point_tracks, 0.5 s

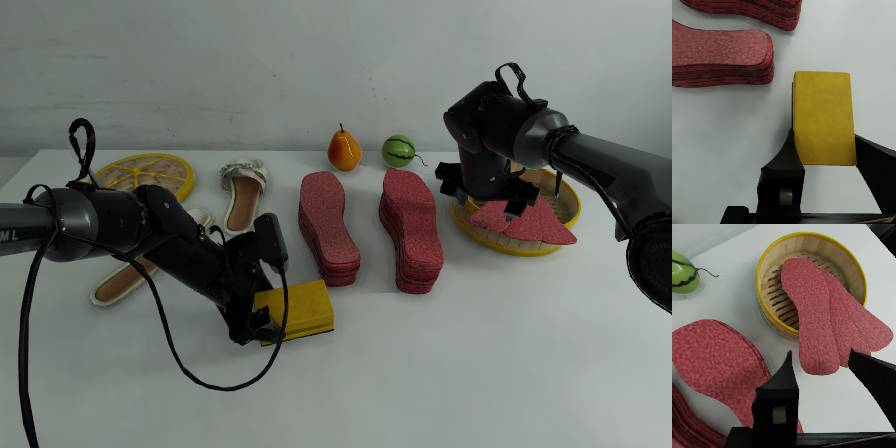R 240 -30 633, 35 43 83, 80 33 -50, 71. L -88 122 542, 46 57 68, 27 64 -72, 61. Camera 512, 1 -74 -67
0: (483.7, 163.5, 0.533)
1: (459.4, 196.9, 0.656)
2: (516.0, 214.2, 0.610)
10: (212.1, 269.8, 0.461)
11: (276.4, 338.4, 0.513)
12: (267.1, 290.7, 0.572)

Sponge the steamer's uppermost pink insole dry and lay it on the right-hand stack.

0: (487.3, 163.6, 0.533)
1: (462.8, 197.8, 0.656)
2: (519.7, 215.5, 0.609)
10: (212.2, 269.9, 0.461)
11: (275.7, 334.5, 0.517)
12: (267.8, 294.0, 0.567)
